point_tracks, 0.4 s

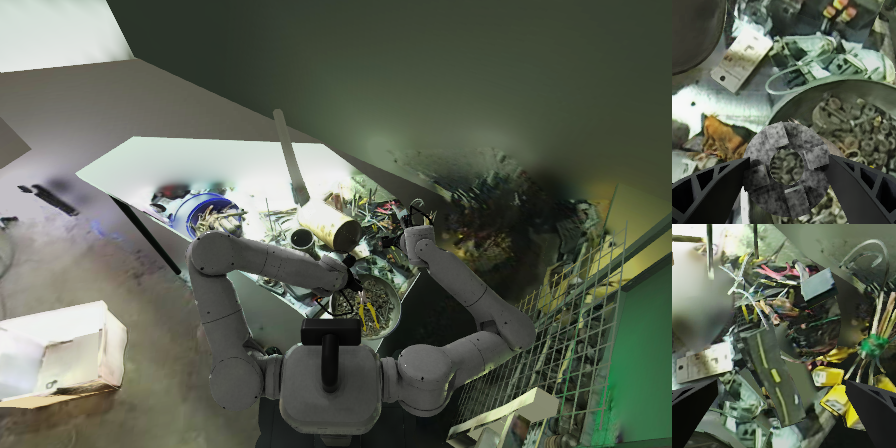R 218 55 1226, -3 -3 100, 99 -12 3, 89. L 45 188 1246, 27 18 95, 83 46 -32, 61. Camera 1273, -2 -56 -83
0: (409.6, 243.4, 1.106)
1: (385.0, 242.3, 1.225)
2: (417.2, 238.3, 1.228)
10: (340.1, 277.9, 1.133)
11: (359.2, 285.5, 1.233)
12: (339.2, 273.4, 1.259)

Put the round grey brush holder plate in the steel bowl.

10: (360.1, 284.5, 1.143)
11: (374.2, 289.5, 1.248)
12: (360.3, 281.2, 1.265)
